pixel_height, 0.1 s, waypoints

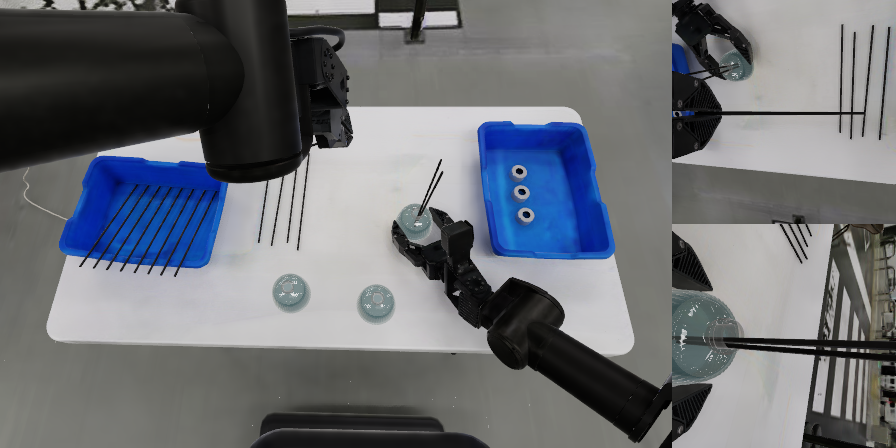R 140 834 370, -33 41 85, 93 0 36, 80. L -7 516 367, 23 91 34, 4 -35 93, 3. Camera 856, -3 92 39, 100 3 0

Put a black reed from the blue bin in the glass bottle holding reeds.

R412217022499500499480 L374127359487495475497
